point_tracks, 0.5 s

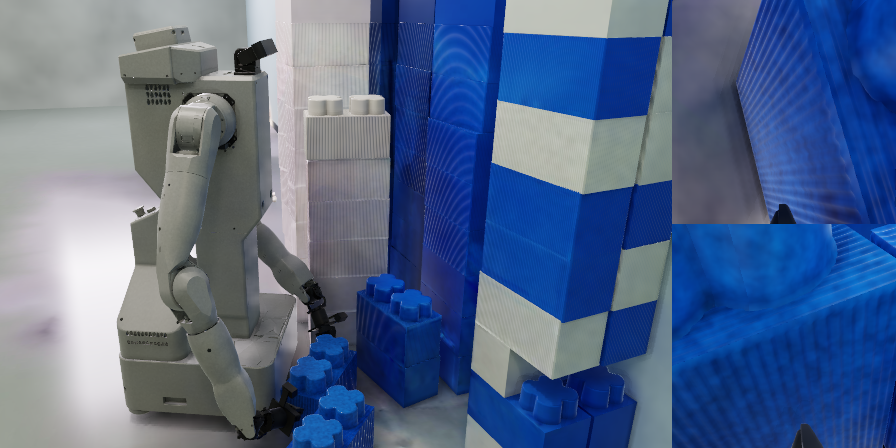R -108 572 1798, 62 7 78, 72 35 -60, 0. L -13 446 2108, 37 89 -25, -59 2 -81, 0. Camera 1268, 0 -94 -34
0: (272.8, 419.4, 1.704)
1: (298.2, 410.3, 1.804)
2: (302.7, 413.8, 1.792)
10: (319.9, 317.6, 2.138)
11: (330.6, 349.5, 2.100)
12: (333.9, 348.4, 2.116)

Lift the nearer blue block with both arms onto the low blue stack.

0: (275.8, 418.5, 1.702)
1: (301.3, 409.5, 1.801)
2: (305.8, 413.1, 1.789)
10: (320.1, 317.7, 2.138)
11: (330.8, 349.6, 2.100)
12: (334.2, 348.5, 2.116)
